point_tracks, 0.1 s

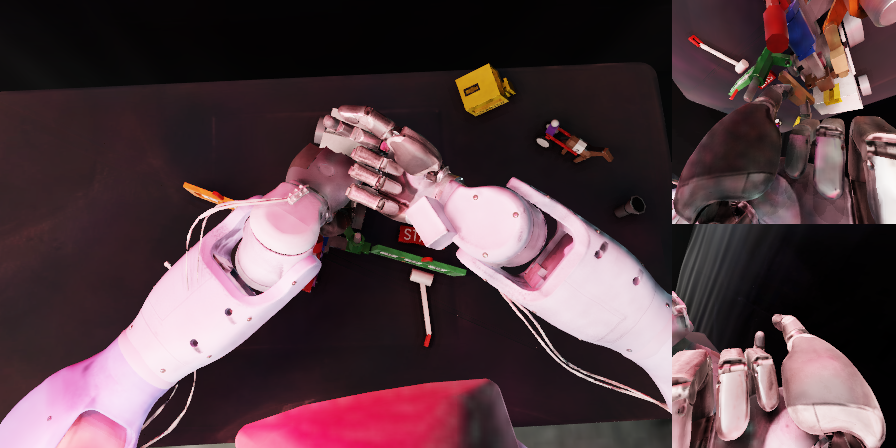R 3 -117 657, -81 -47 -36, 46 -12 -88, 25, tips -51 -71 199, -47 -104 198, -28 -75 101, -8 -76 93, 11 -84 84. L 16 -34 850, 12 18 98, 15 -98 16, 20, tips -46 80 194, -45 109 193, -28 79 97, -7 80 91, 12 87 82. Camera 946, 0 -20 -98
0: (419.4, 172.6, 0.700)
1: (329.4, 124.6, 0.677)
2: (348.4, 113.3, 0.637)
3: (-0.051, -0.071, 0.199)
4: (-0.047, -0.104, 0.198)
5: (-0.028, -0.075, 0.101)
6: (-0.008, -0.076, 0.093)
7: (0.011, -0.084, 0.084)
10: (337.7, 179.8, 0.733)
11: (349.3, 187.1, 0.854)
12: (345.3, 214.0, 0.847)
13: (-0.046, 0.080, 0.194)
14: (-0.045, 0.109, 0.193)
15: (-0.028, 0.079, 0.097)
16: (-0.007, 0.080, 0.091)
17: (0.012, 0.087, 0.082)

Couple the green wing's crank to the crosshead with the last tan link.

0: (419.5, 172.5, 0.700)
1: (328.9, 124.8, 0.677)
2: (349.0, 112.9, 0.635)
3: (-0.051, -0.072, 0.198)
10: (338.3, 180.4, 0.736)
11: (348.7, 194.3, 0.855)
12: (346.8, 207.7, 0.852)
15: (-0.028, 0.079, 0.096)
